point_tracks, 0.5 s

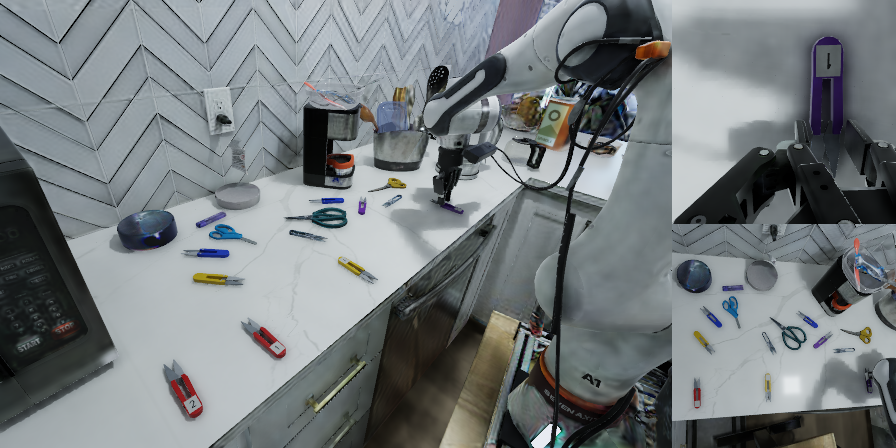R 335 -77 1006, 2 88 47, -69 35 -63, 33. Camera 478, 5 -84 -53
0: (449.7, 161.5, 0.951)
1: (448.3, 196.7, 1.023)
2: (439.9, 201.9, 0.990)

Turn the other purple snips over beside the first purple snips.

0: (449.4, 160.4, 0.951)
1: (448.3, 195.6, 1.024)
2: (440.0, 200.9, 0.990)
